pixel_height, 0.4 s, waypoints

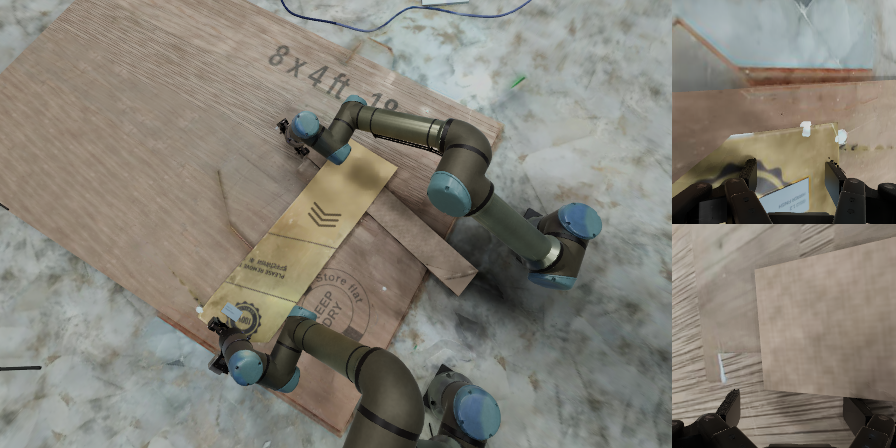R -168 1191 663, -27 91 31, 59 42 -69, 87. L -354 1181 8, -47 82 34, -66 -58 48, 61. Camera 1212, 0 96 28, 100 0 0

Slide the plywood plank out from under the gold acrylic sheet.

R290142024500500500500 L224326031499500499501
